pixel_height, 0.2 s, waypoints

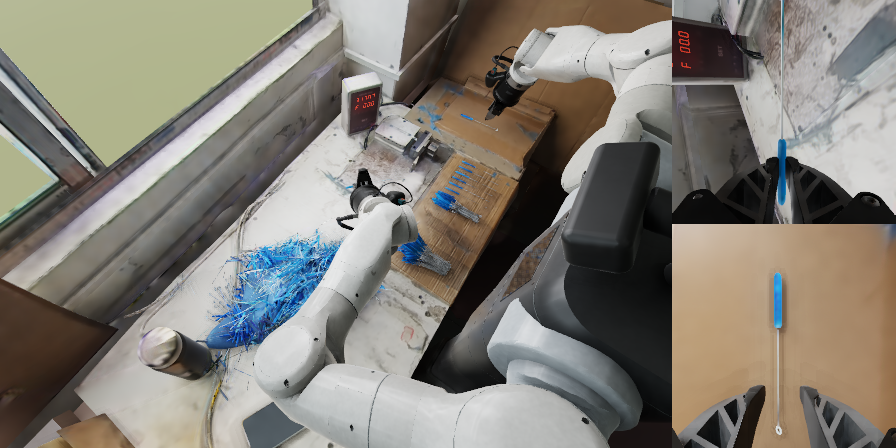R 501 779 849, -11 98 17, 56 -8 83, 26. L 54 723 527, -17 58 79, 14 81 -57, 4. Camera 833, 0 87 50, 100 0 0

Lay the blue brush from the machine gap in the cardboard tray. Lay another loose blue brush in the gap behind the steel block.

R494114066500498499501 L356187110500500500496
